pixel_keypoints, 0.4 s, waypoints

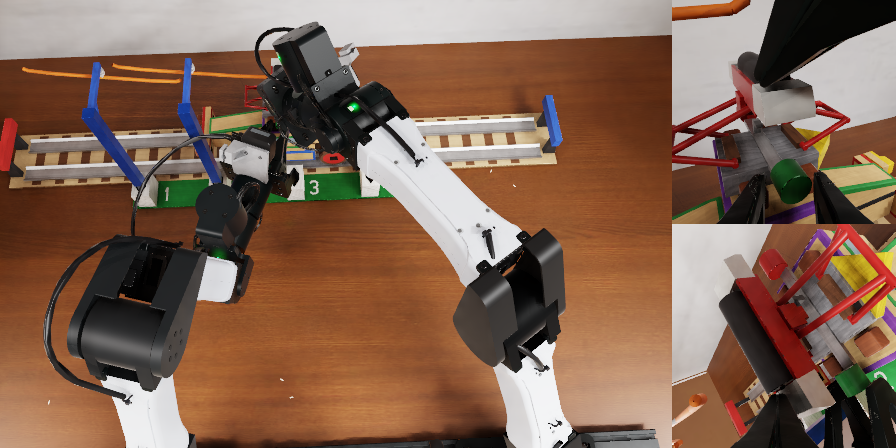R -85 -179 806, -46 -27 85, 48 73 49, 0. L -90 -143 854, 34 -89 31, 94 31 -14, 25. Camera 899, 0 -37 -93

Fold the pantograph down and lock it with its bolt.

R475336526439321527446338525 L412464505455370507431358506
